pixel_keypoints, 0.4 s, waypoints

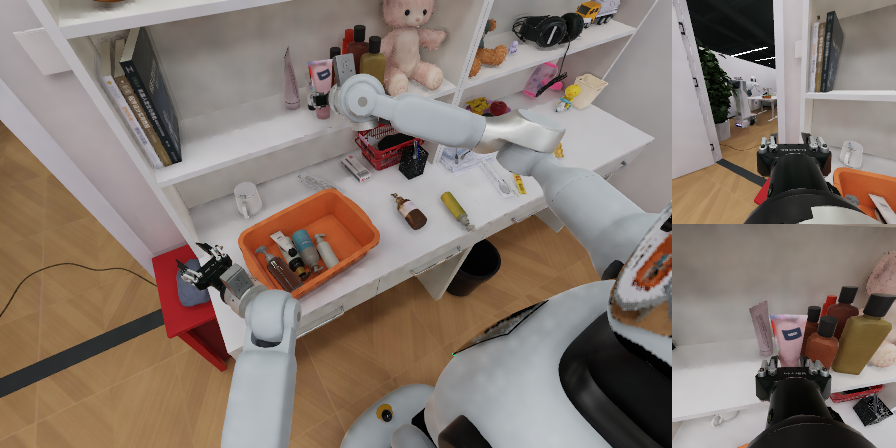R -39 -362 895, -30 -37 88, 94 -26 21, 50. L -352 68 744, -78 -36 50, 61 -63 49, 56. Camera 895, 0 -61 -79

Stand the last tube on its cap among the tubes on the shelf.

R499316504472319503501312506 L383576500367526502339561498
